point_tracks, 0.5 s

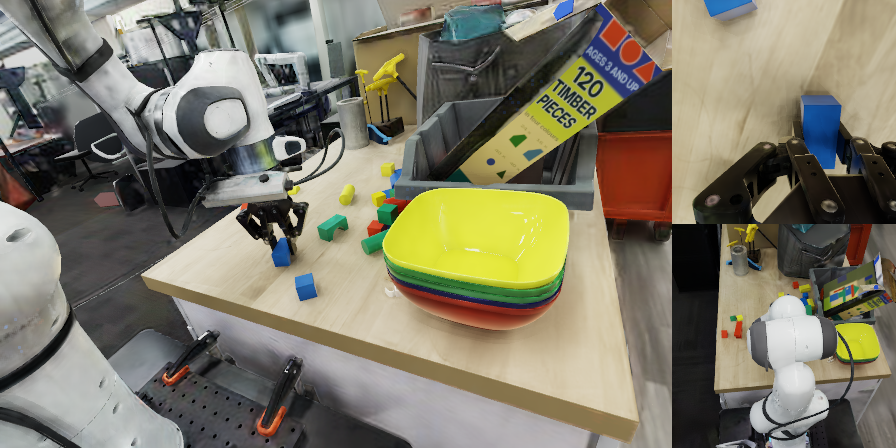R -100 47 656, 20 86 48, -97 10 23, 31. Camera 356, -19 -86 -48
0: (265.9, 192.4, 0.599)
1: (296.7, 247.3, 0.650)
2: (272.0, 249.4, 0.662)

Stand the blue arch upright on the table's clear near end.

0: (265.8, 192.4, 0.599)
1: (303.9, 246.5, 0.647)
2: (265.2, 249.9, 0.665)
